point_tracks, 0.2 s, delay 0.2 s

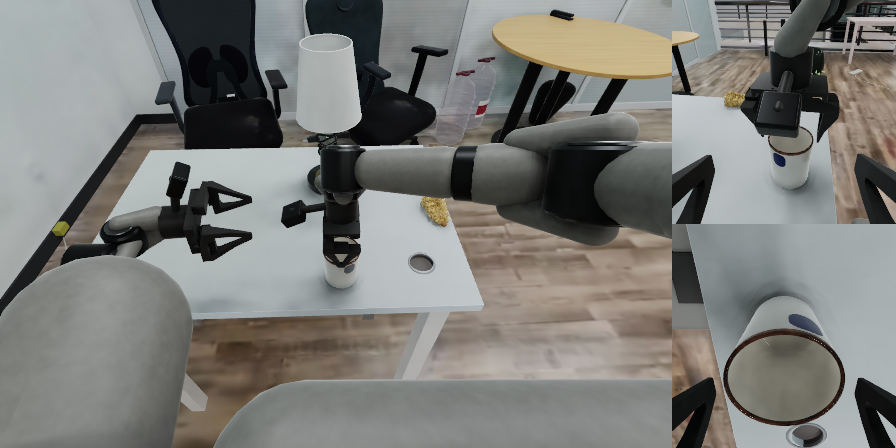R 10 43 676, 0 69 72, -1 -72 69, 89. L -161 -12 588, 98 -7 18, 18 71 -68, 90. Base. Camera 625, 0 -69 -72
0: (341.6, 201.6, 0.589)
1: (341.4, 267.1, 0.638)
2: (340.5, 225.9, 0.713)
10: (173.0, 221.9, 0.567)
11: (244.9, 240.0, 0.551)
12: (245.6, 196.8, 0.626)
base: (0.000, 0.000, 0.000)

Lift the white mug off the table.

0: (341.3, 209.9, 0.605)
1: (341.1, 273.1, 0.654)
2: (340.2, 232.2, 0.730)
10: (172.8, 221.8, 0.567)
11: (244.8, 239.9, 0.551)
12: (245.5, 196.7, 0.626)
